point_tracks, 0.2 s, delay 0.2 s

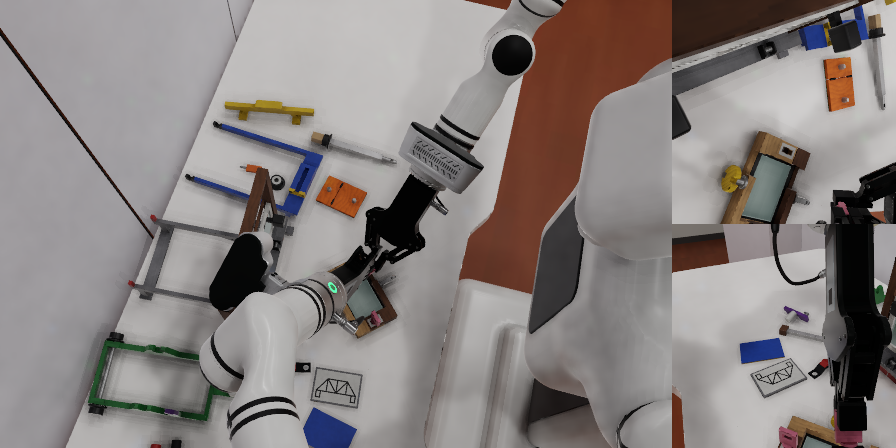R 54 53 909, -48 81 34, -79 -57 23, 7. L 38 62 880, 37 -15 92, 48 -81 -33, 5. Camera 949, 0 -37 -93
0: (419.7, 190.6, 0.868)
1: (382.5, 267.3, 0.906)
2: (366.9, 256.1, 0.912)
10: (330.5, 291.4, 0.770)
11: (368.7, 262.5, 0.876)
12: (359.7, 276.8, 0.884)

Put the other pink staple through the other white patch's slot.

0: (423.7, 183.8, 0.864)
1: (390.2, 263.9, 0.901)
2: (366.7, 247.1, 0.910)
10: (331.0, 291.4, 0.770)
11: (368.3, 263.9, 0.876)
12: (360.9, 275.6, 0.883)
